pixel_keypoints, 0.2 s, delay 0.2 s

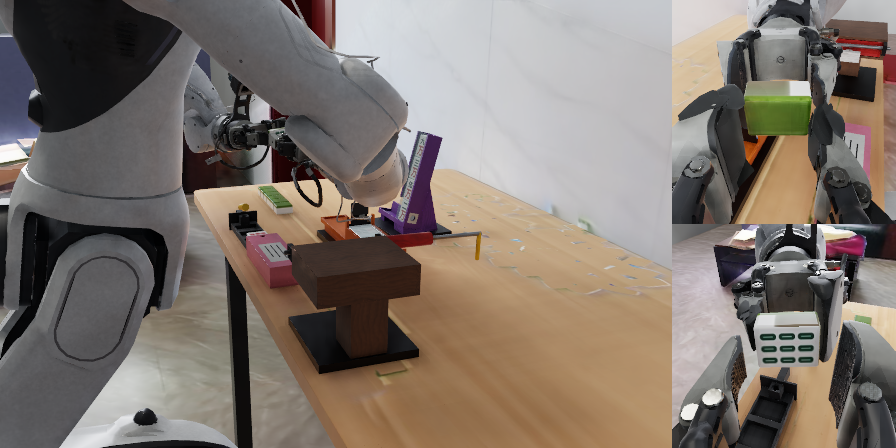R -93 -158 1251, -61 -33 72, 79 -19 58, 51. L -112 -162 1272, 61 13 -78, -79 22 -58, 34. Camera 442, 0 -95 -31

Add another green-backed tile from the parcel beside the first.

R488395485431387490467381493 L411360523437380535447376519
